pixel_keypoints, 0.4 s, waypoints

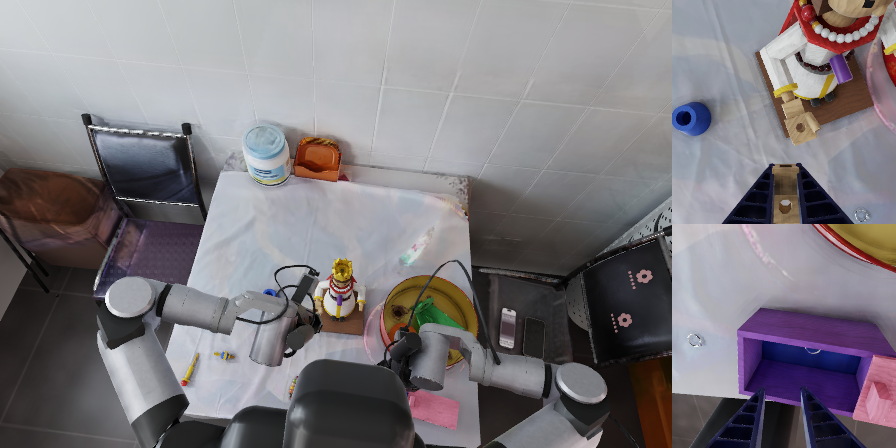R 132 419 1086, -22 48 85, 96 25 11, 28. L -78 234 1092, 17 6 98, 91 37 -18, 17. Camera 1264, 2 -49 -87

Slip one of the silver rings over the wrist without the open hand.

R560772478545780484560784477 L458645500474636501467631499
